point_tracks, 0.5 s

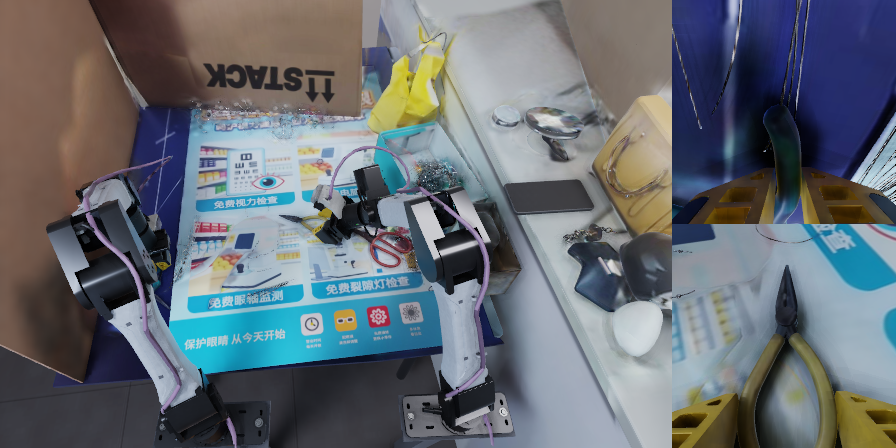R -40 -2 994, -79 17 59, 24 -80 55, 50. L -409 97 921, 3 65 76, 94 -27 19, 13. Camera 837, 1 -56 -83
0: (359.8, 214.4, 0.923)
1: (316.2, 234.7, 0.975)
2: (323.6, 212.1, 1.013)
10: (136.6, 233.3, 0.830)
11: (165.3, 264.4, 0.924)
12: (150.6, 268.5, 0.918)

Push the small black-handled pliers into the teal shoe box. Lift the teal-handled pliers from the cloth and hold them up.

0: (369.8, 195.1, 0.861)
1: (325.2, 210.7, 0.925)
2: (328.3, 201.7, 0.941)
10: (142.4, 209.5, 0.770)
11: (169.8, 246.0, 0.863)
12: (160.2, 248.6, 0.859)
